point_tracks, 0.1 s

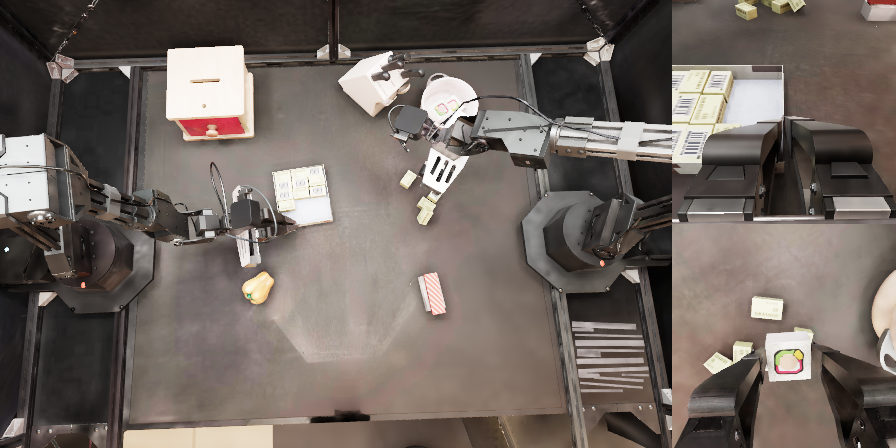R 183 -111 890, -18 12 98, 45 -87 19, 35. L -90 2 911, 89 -4 44, 15 96 -22, 1. Camera 917, 0 -22 -98
0: (456.5, 149.6, 0.773)
1: (423.7, 179.1, 0.885)
2: (435.4, 155.0, 0.896)
10: (231.2, 227.4, 0.857)
11: (291.8, 230.0, 0.909)
12: (290.5, 220.0, 0.913)

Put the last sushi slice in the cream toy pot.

0: (465.1, 128.5, 0.756)
1: (433.7, 161.0, 0.868)
2: (439.8, 140.3, 0.877)
10: (231.2, 227.3, 0.857)
11: (291.8, 229.8, 0.909)
12: (290.5, 220.1, 0.913)
